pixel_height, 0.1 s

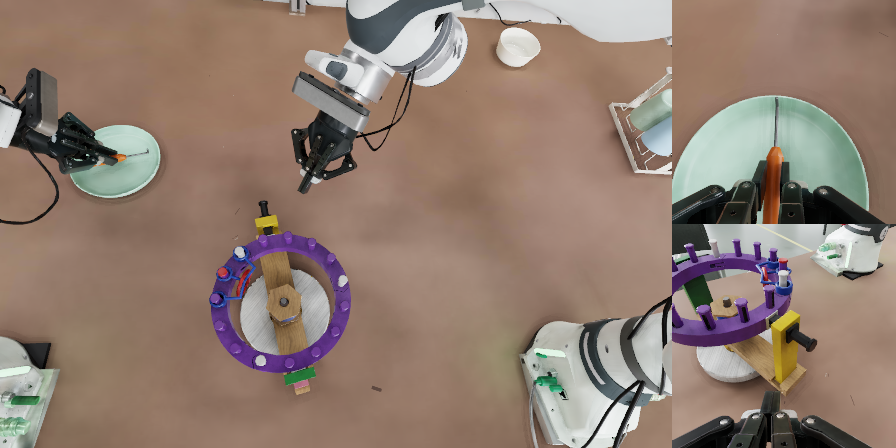R 3 552 305, -41 66 -63, -84 -1 54, 3. L -411 665 414, 56 81 16, 30 -1 -96, 16. Camera 706, 10 92 39, 99 -10 0

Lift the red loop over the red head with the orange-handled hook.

R306186154500500500499 L113158026499499500485
